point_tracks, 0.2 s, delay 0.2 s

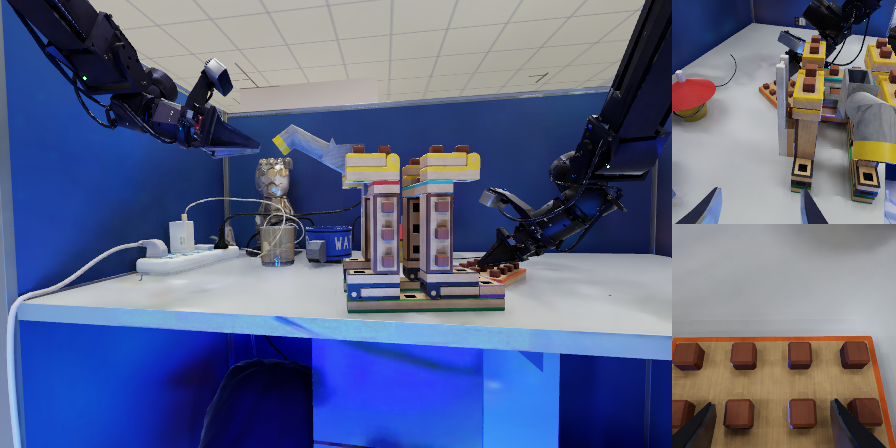R 274 65 544, -55 58 59, 72 -3 70, 56. L -131 -123 484, 95 24 19, 19 4 -98, 37. Camera 124, -1 -100 -4
0: (558.5, 220.9, 0.473)
1: (483.3, 263.7, 0.518)
2: (499.1, 258.9, 0.571)
10: (171.4, 122.5, 0.461)
11: (250.6, 141.7, 0.456)
12: (253.5, 149.3, 0.513)

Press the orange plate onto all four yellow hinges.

0: (554.3, 223.0, 0.479)
1: (480.5, 265.5, 0.523)
2: (496.5, 260.3, 0.576)
10: (171.4, 122.5, 0.461)
11: (250.5, 141.6, 0.455)
12: (253.6, 149.3, 0.513)
